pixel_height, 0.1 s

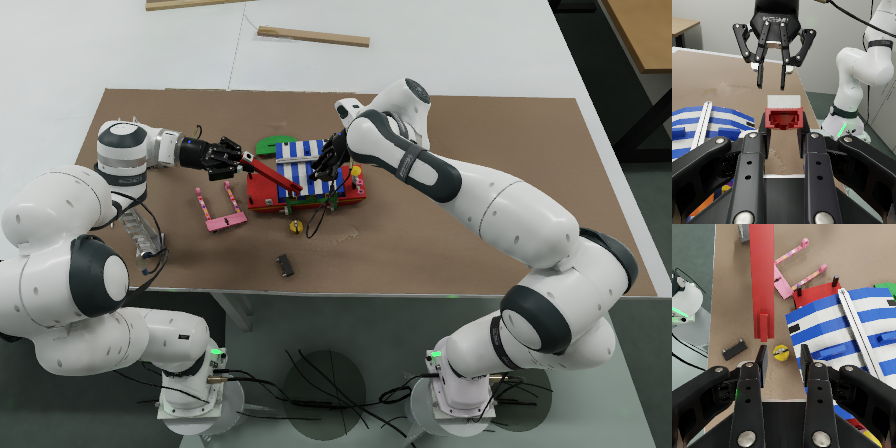R -39 852 590, -61 79 -1, 12 11 99, 34. L -198 823 589, 98 15 -12, -9 -17 -98, 26. Camera 1126, 2 89 46, 100 -2 0

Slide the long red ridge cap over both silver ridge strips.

R315171274500500500499 L257158308504501496475
